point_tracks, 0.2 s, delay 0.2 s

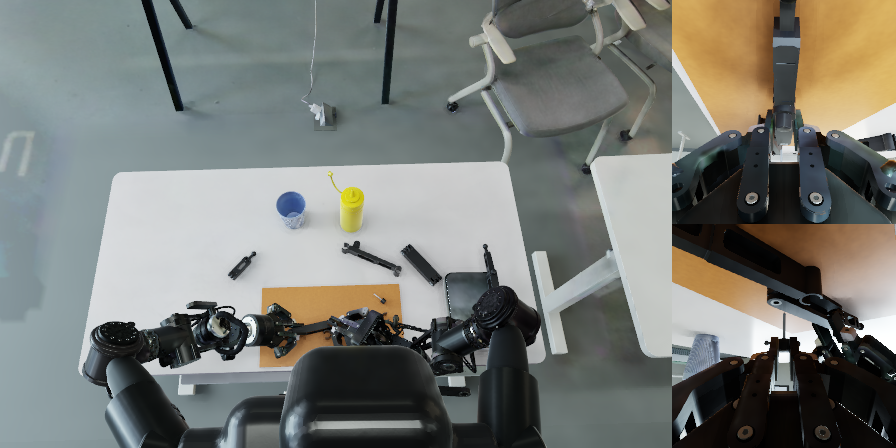R -5 244 1189, -64 -16 75, -56 77 -32, 12. L -94 273 1232, 66 16 73, -22 -89 40, 20. Camera 1272, -1 -41 -91
0: (367.8, 338.9, 1.099)
1: (337.7, 317.1, 1.194)
2: (330.4, 327.9, 1.184)
10: (263.3, 330.3, 1.145)
11: (298.0, 322.8, 1.240)
12: (301.0, 338.0, 1.224)

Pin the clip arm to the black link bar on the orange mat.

0: (369.6, 337.1, 1.101)
1: (338.6, 316.9, 1.194)
2: (334.0, 323.6, 1.188)
10: (263.3, 330.3, 1.145)
11: (298.5, 325.2, 1.238)
12: (300.5, 335.6, 1.227)
